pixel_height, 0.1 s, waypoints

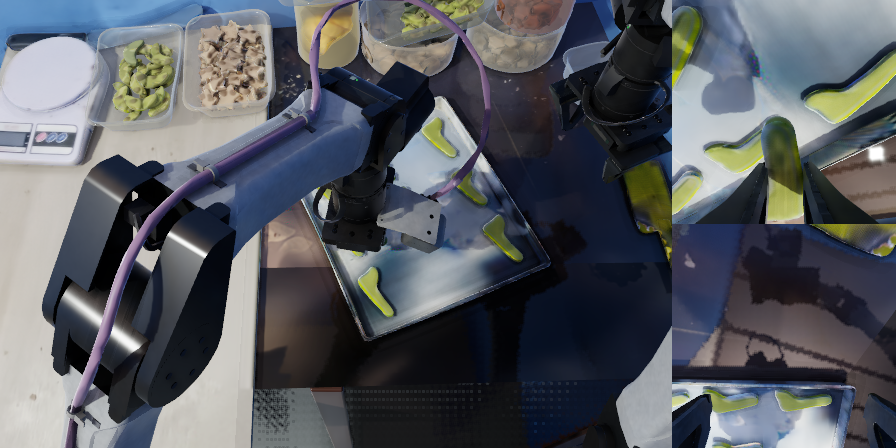R 276 582 401, -1 100 -1, 40 0 -91, 79. L -1 639 318, 0 100 1, -21 1 -98, 17. Camera 688, -4 88 46, 100 5 0

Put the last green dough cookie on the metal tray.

R591148106500499500501 L411245051498540502486
